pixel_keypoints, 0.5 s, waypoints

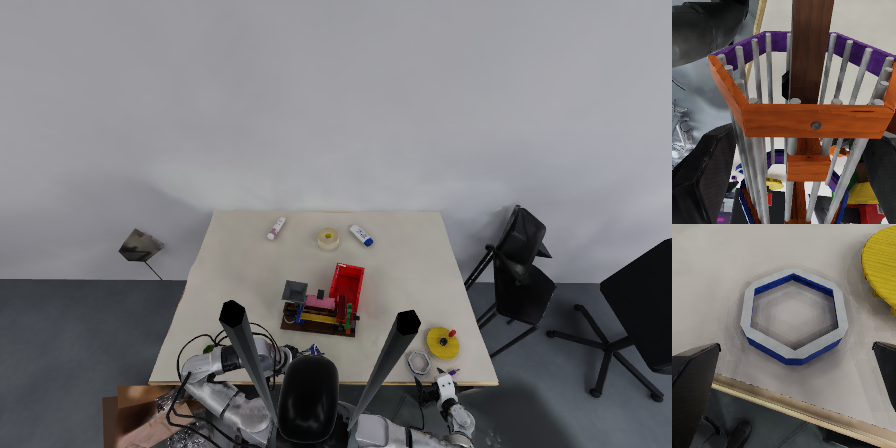R 310 513 921, -26 -30 92, 95 -23 20, 81. L -118 447 871, 41 50 76, -30 -71 63, 67. Camera 1061, 1 -65 -76

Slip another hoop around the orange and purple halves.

R604755556571717549596704548 L442702500461697486465720515
